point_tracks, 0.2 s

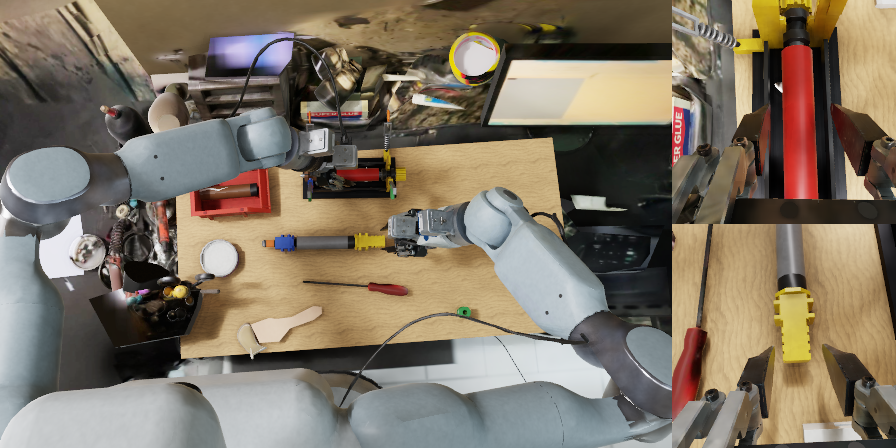R 100 31 1270, -55 13 82, -1 -99 15, 38. L 33 -106 1279, 53 12 84, 0 99 -14, 45. Camera 1460, 0 -16 -99
0: (423.7, 232.0, 1.171)
1: (384.9, 253.3, 1.266)
2: (384.3, 225.2, 1.275)
10: (320.1, 160.6, 1.178)
11: (352.2, 188.2, 1.274)
12: (352.1, 157.2, 1.283)

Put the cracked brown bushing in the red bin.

0: (426.8, 231.4, 1.162)
1: (387.5, 252.9, 1.256)
2: (386.7, 224.5, 1.265)
10: (325.9, 162.3, 1.196)
11: (357.7, 189.2, 1.291)
12: (357.2, 159.2, 1.301)
